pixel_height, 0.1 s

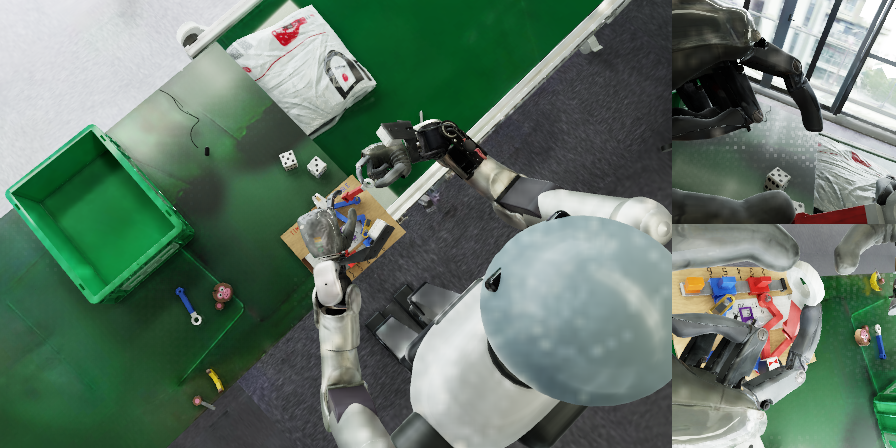R 73 976 278, -33 -4 -94, -91 28 31, 25, tips 91 101 104, 39 140 134, 15 103 70, -4 109 76, -20 105 68. L 15 972 224, 26 59 76, 51 59 -63, 43, tips 96 -101 97, 41 -152 135, 15 -102 70, -3 -112 70, -17 -107 70. Camera 1236, -1 98 18, 100 1 0

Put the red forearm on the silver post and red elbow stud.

R368182265496500502475t500499500i500500500 L345205264500500500505t500500500i500500500m500500500
